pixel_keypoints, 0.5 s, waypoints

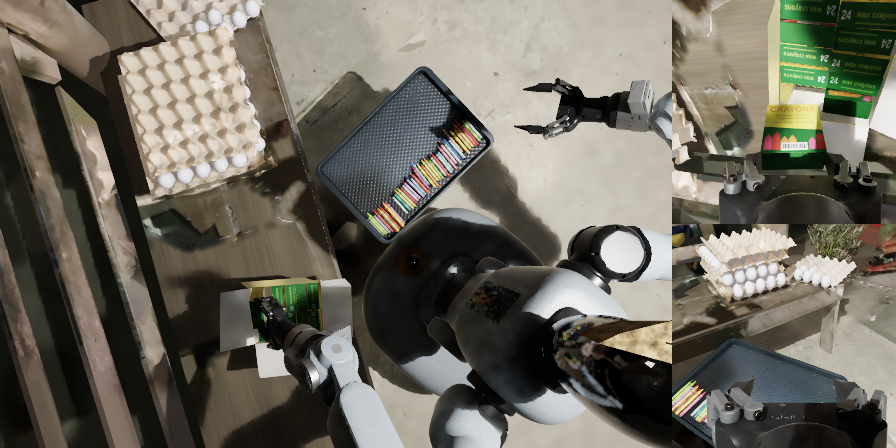R 414 -259 1012, -80 -17 58, 25 -96 7, 85. L -178 203 1024, -57 -14 81, 9 97 23, 66. Camera 1242, 0 -5 -100

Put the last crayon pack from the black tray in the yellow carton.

R743330500678363500689293500 L449656537427652532423611536
